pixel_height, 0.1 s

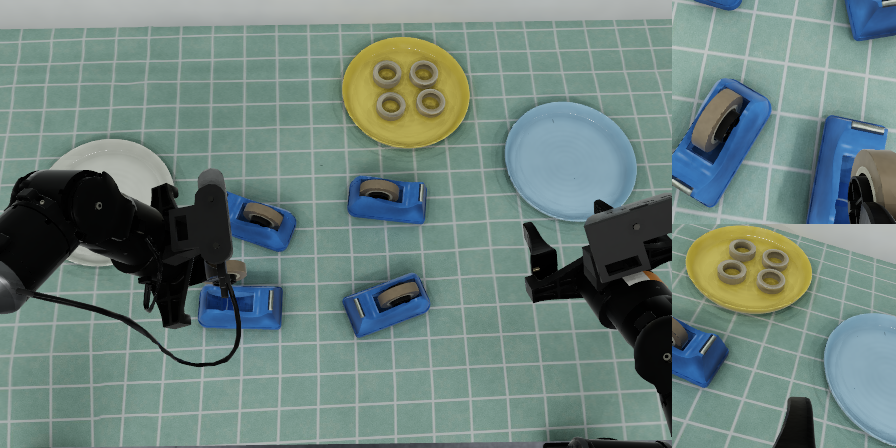R 265 670 256, -15 54 83, 95 -15 27, 72. L -116 710 218, 43 90 10, 17 3 -99, 12. Camera 858, 3 93 36, 100 -3 0

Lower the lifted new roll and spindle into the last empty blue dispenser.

R589227184494510504501 L212280129498512503488
